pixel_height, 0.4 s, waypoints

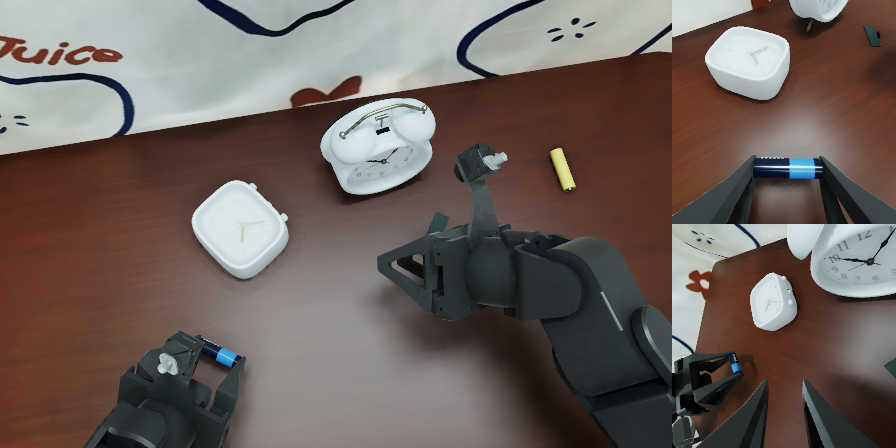R 59 620 156, -74 63 24, 67 65 36, 26. L -118 689 75, 34 63 70, 90 -1 -43, 47. Camera 739, 0 96 30, 100 0 0

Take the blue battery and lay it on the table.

R410263107511516485506 L194374022495493504456
